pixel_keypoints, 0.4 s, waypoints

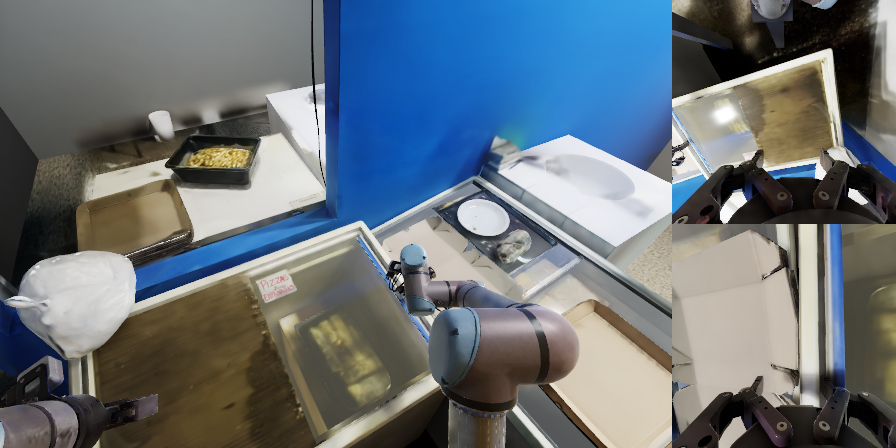R 294 239 1194, 23 48 85, -86 51 -5, 87. L -357 308 543, -9 35 93, -98 15 -16, 87. Camera 1262, 0 -73 -68

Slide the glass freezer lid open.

R577583499589589499567610499
